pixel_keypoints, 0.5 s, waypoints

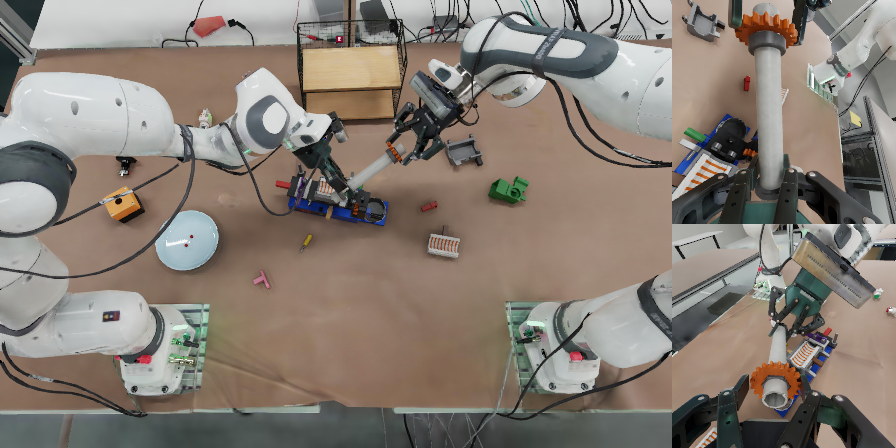R 148 -174 889, -65 59 49, -44 -81 39, 63. L 29 -85 925, 60 61 53, 17 55 -82, 28. Camera 1055, -2 -33 -94

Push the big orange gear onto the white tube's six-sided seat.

R593335501562403506553385491 L481400501511452514510446489
